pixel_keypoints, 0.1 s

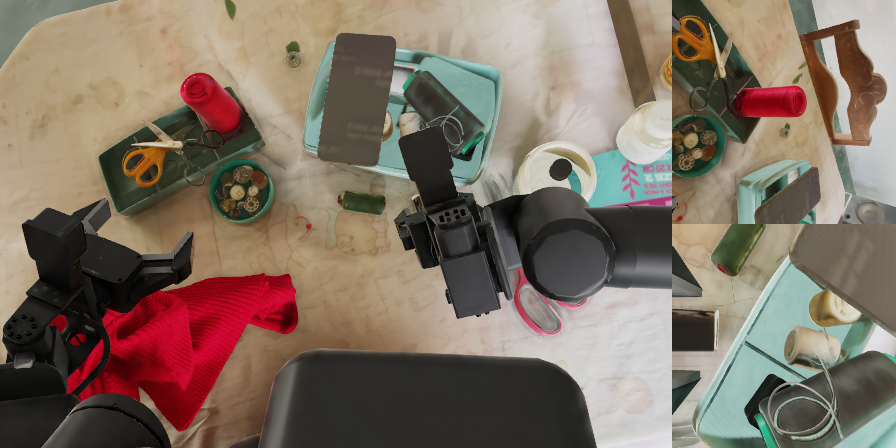R 122 -15 841, -1 -25 97, 94 -32 -7, 55. L -212 -10 785, 38 -65 66, 92 33 -20, 107. Camera 864, -13 -16 -98

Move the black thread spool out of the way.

R611520507568496506622469506
